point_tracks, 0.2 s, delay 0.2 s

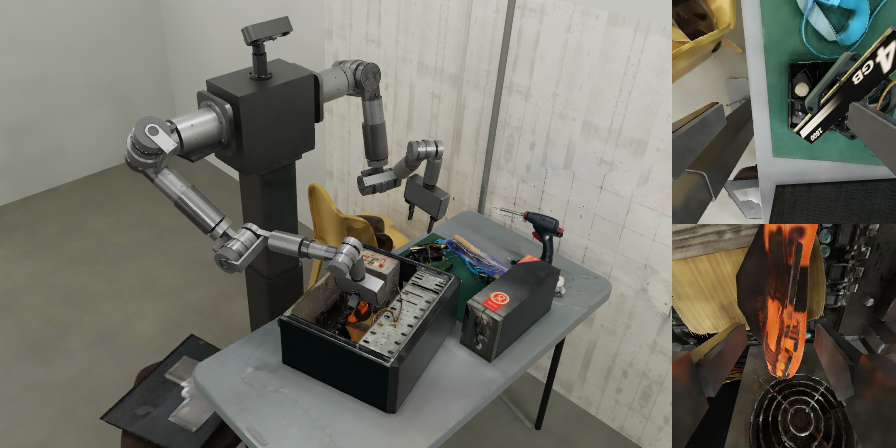R 85 248 1957, 14 63 76, -82 -36 45, 44. L 287 -3 2194, -10 77 63, 68 51 -52, 79. Camera 1374, 0 -83 -56
0: (359.6, 283.4, 1.865)
1: (373.0, 309.9, 1.943)
2: (355.2, 301.2, 1.971)
10: (426.7, 195.0, 2.119)
11: (431.1, 230.7, 2.168)
12: (409.3, 215.8, 2.220)

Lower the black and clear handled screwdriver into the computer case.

0: (359.5, 281.0, 1.861)
1: (373.7, 308.1, 1.937)
2: (354.4, 298.6, 1.968)
10: (426.8, 194.9, 2.119)
11: (431.2, 230.8, 2.168)
12: (409.2, 215.7, 2.220)
